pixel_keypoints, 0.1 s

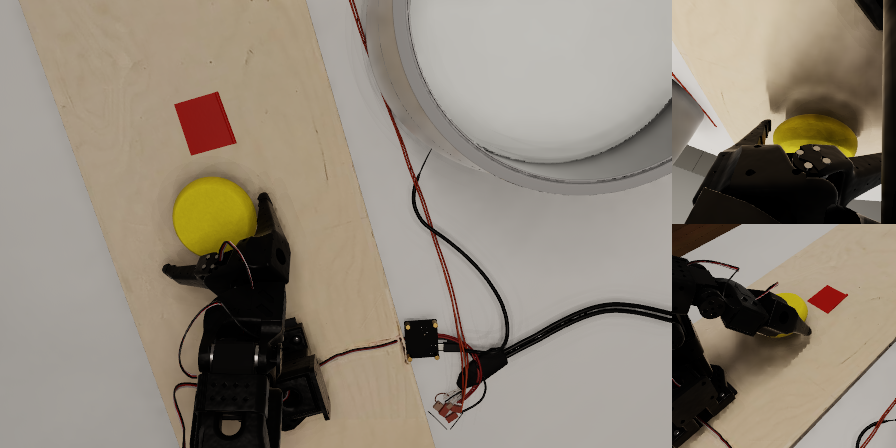R -80 -13 673, 2 -76 64, -88 30 38, 100. Camera 680, -1 19 -98

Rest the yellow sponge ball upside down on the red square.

R395642502444453510374494488
